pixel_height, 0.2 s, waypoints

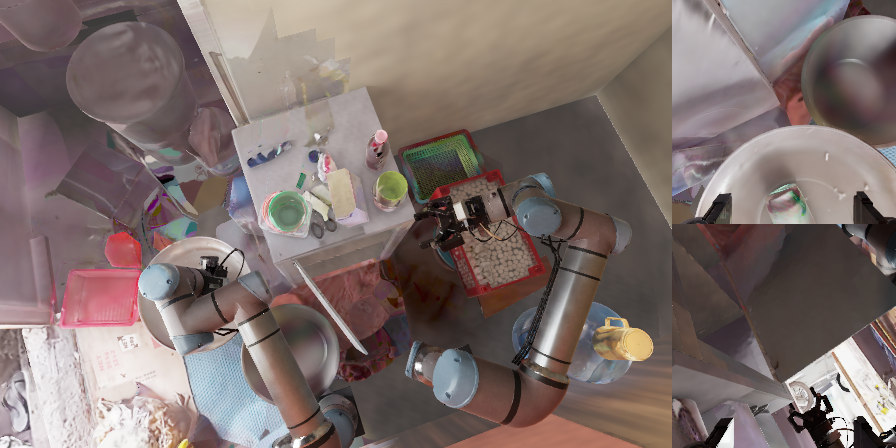R 212 999 252, -87 43 -22, 2 -42 -91, 87. L -325 1118 129, 10 99 9, -9 10 -99, 88. Camera 1705, 0 96 26, 100 0 0

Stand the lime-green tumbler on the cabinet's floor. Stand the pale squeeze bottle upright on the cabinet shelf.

R420225713507500501501 L213286569499494497500
